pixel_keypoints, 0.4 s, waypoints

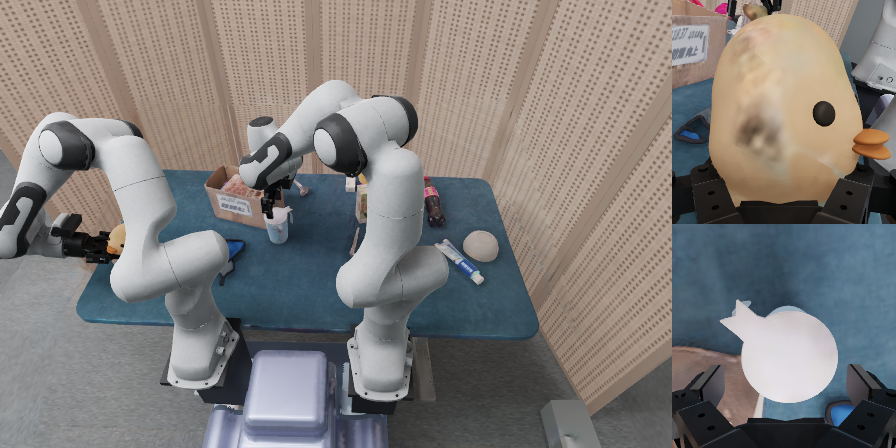R -206 -56 1326, 0 69 72, -18 71 -68, 85. L -637 77 1208, 95 12 28, 18 51 -84, 59. Camera 1066, 0 -69 -72

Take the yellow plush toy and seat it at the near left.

R434435501443463498435492503 L248531500291544513293532487
